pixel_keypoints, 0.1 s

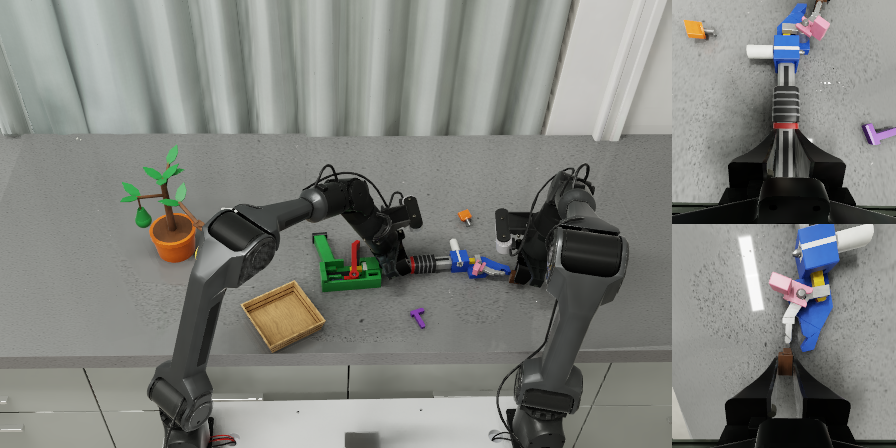R 348 90 1385, -19 68 70, 16 -69 71, 15. L 125 74 1413, 49 59 64, 9 70 -71, 20. Camera 1065, 0 -71 -70

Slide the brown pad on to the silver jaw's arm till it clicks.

R708506502681577505682566498 L536503500566563505565552495
